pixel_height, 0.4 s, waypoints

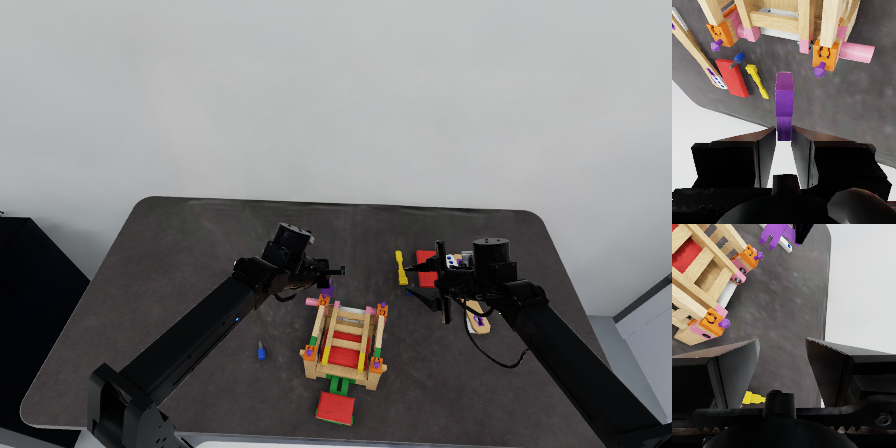R 170 654 415, -73 52 43, -13 -74 66, 40. L -12 679 438, 49 74 47, -87 43 23, 12. Camera 886, 1 75 66, 100 -2 0

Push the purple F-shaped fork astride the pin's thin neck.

R440280213505512467501 L331277181485500531488
